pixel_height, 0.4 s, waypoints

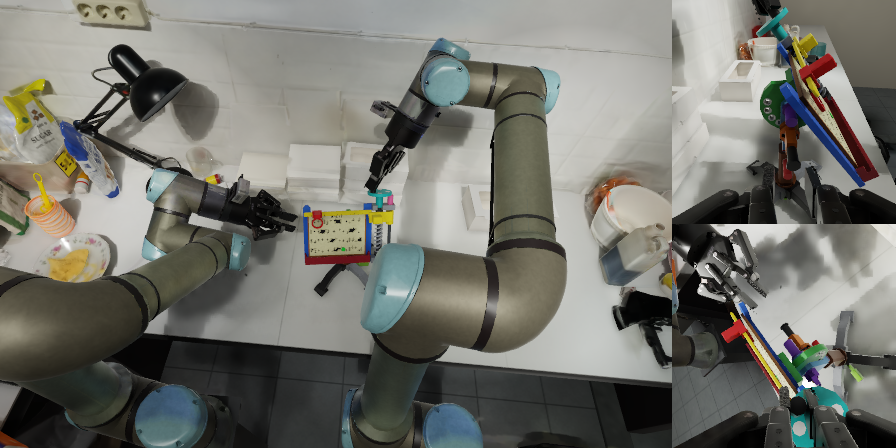R 98 697 582, -42 83 -35, 49 54 68, 14. L -99 812 547, 87 50 4, 4 1 -100, 27. Camera 1053, 1 83 56, 100 -2 0

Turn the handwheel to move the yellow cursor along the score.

R373183353500500500486 L290223241500500500499
